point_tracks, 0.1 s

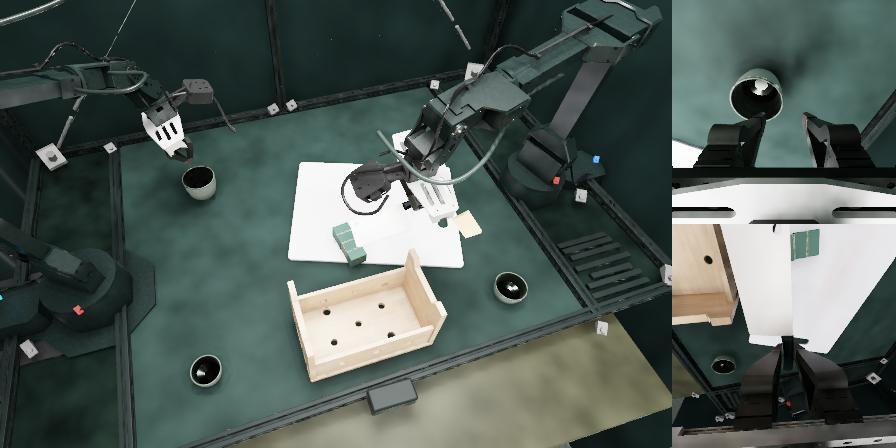R 133 -38 698, -1 44 90, -32 -85 42, 12. L -313 -149 863, 20 47 86, -52 -70 50, 40. Camera 705, 1 -59 -81
0: (430.2, 160.0, 0.591)
1: (418.9, 209.6, 0.692)
2: (411.2, 193.6, 0.705)
10: (151.5, 111.6, 0.760)
11: (180.2, 143.6, 0.878)
12: (190.0, 161.4, 0.848)

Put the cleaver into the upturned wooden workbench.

0: (425.0, 173.6, 0.573)
1: (412.0, 218.2, 0.677)
2: (407.0, 207.9, 0.685)
10: (151.6, 111.8, 0.760)
11: (180.4, 144.0, 0.878)
12: (189.9, 161.4, 0.848)
